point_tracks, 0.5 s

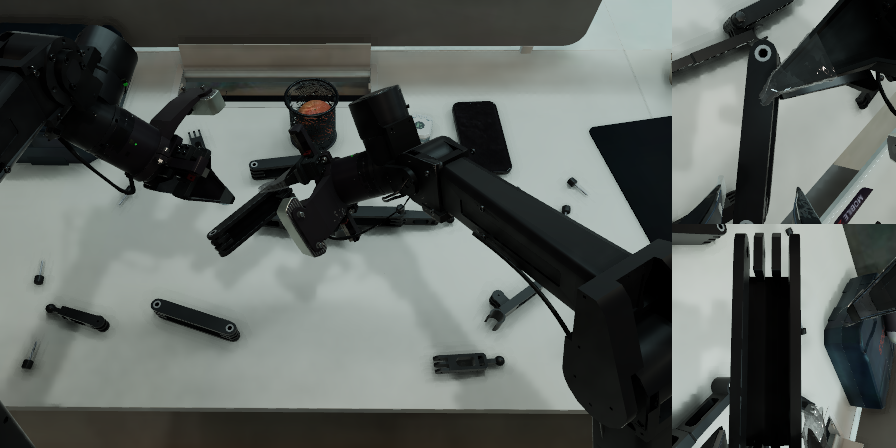R -75 -33 684, -86 20 47, -43 -77 -46, 33. L -145 -36 631, 62 40 67, 67 16 -72, 34. Camera 724, -1 -52 -85
0: (358.9, 176.9, 0.628)
1: (288.3, 214.9, 0.697)
2: (268.8, 182.9, 0.672)
10: (128.9, 144.8, 0.551)
11: (228.6, 197.3, 0.612)
12: (206.1, 191.9, 0.651)

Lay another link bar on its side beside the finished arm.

0: (359.4, 170.8, 0.613)
1: (278.5, 198.7, 0.670)
2: (271.1, 186.6, 0.660)
10: (129.6, 144.1, 0.549)
11: (230.9, 197.4, 0.605)
12: (209.5, 192.3, 0.646)
